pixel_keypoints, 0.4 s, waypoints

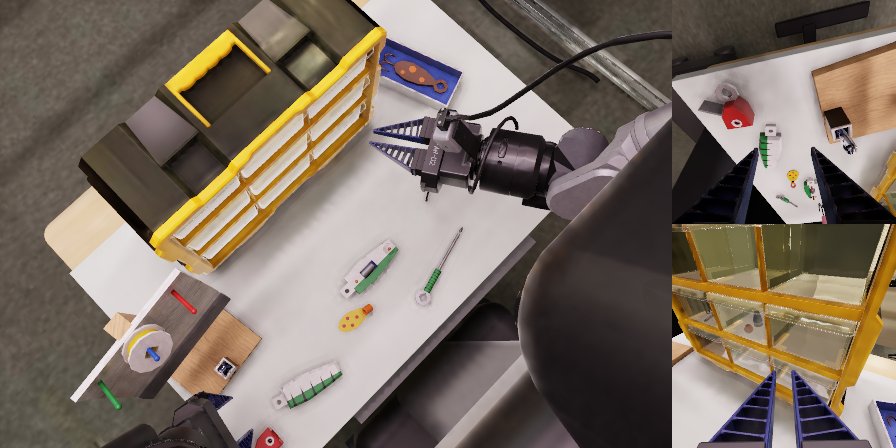R 61 -128 893, -94 -23 25, 28 -94 18, 18. L -146 286 891, 20 0 98, -56 -82 12, 55. Camera 1016, 0 -19 -98

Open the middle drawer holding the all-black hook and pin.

R632414496549405496554374496 L368832500387754500417822500
